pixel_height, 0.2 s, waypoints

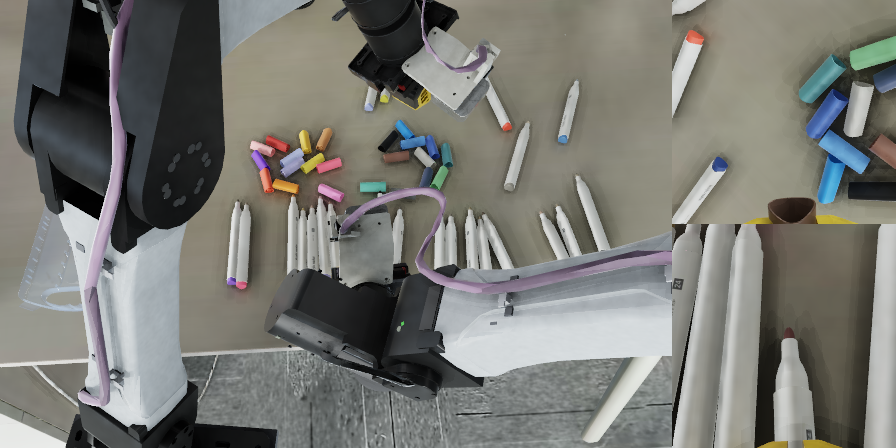R -3 583 293, -13 64 76, 99 4 13, 4. L 80 467 464, 39 91 15, -65 38 -65, 11. Camera 606, -4 85 53, 100 4 0

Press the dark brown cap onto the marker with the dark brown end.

R368295017496500495499 L427088139500500500489
